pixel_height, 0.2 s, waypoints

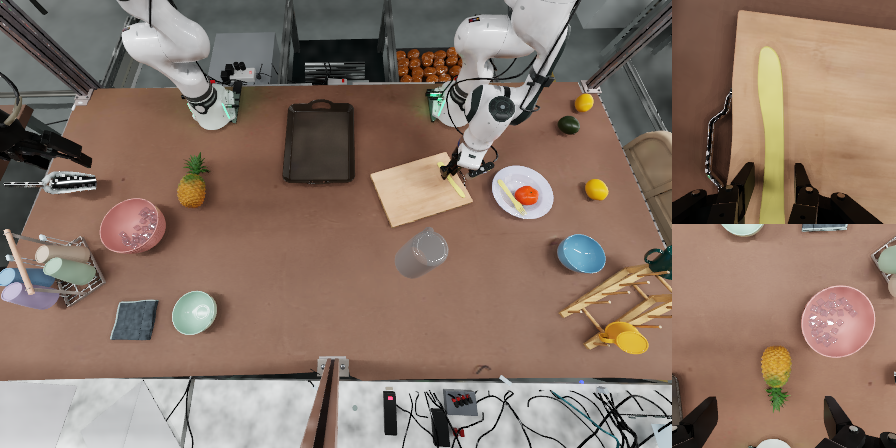R -584 475 305, 0 99 11, -100 0 -3, 89. L 426 901 517, -1 100 0, -91 -1 -42, 37. Camera 930, -2 94 33, 100 2 0

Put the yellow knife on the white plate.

R070165455500500500501 L449174033500500500499
